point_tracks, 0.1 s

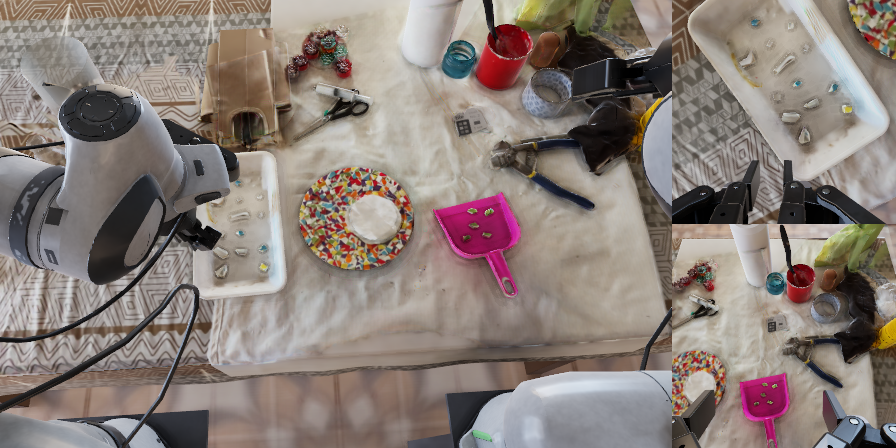R 309 -149 581, -7 -8 99, 100 -5 6, 88. L -223 21 789, -4 35 94, 88 46 -13, 24. Camera 863, 2 -41 -91
0: (695.2, 66.9, 0.462)
1: (567.2, 91.6, 0.578)
2: (661.2, 88.5, 0.585)
10: (167.1, 208.1, 0.676)
11: (200.4, 244.8, 0.786)
12: (176.0, 231.4, 0.792)

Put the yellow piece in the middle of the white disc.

10: (181.7, 206.9, 0.691)
11: (213.0, 245.4, 0.799)
12: (189.4, 231.3, 0.806)
